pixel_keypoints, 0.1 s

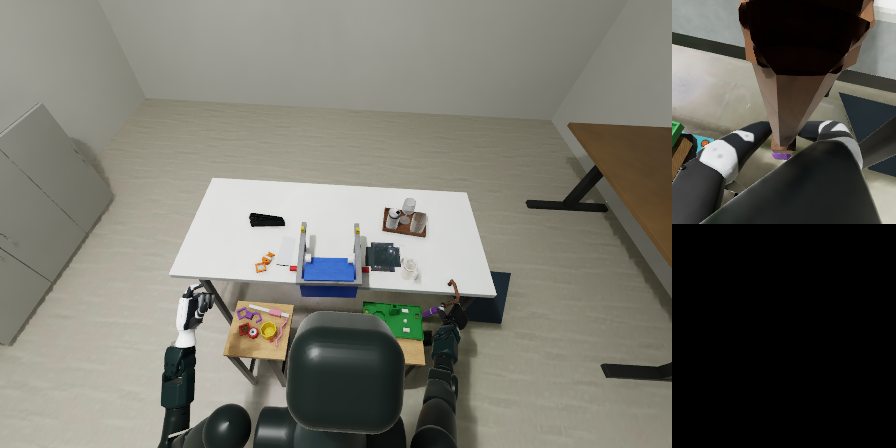R 476 341 1318, -13 -26 96, 98 -16 9, 15, tips 7 77 187, 23 116 184, 7 87 132, -14 98 127, -34 112 121. L -366 196 842, 63 -62 -47, -39 -77 51, 47, tips 9 94 187, -1 144 196, 15 94 146, 37 102 140, 57 114 132. Camera 1134, 2 -62 -78

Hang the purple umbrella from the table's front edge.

R623640501603619500615616501t500500500i500500500 L352636500367588502371624497t500500500i500500500
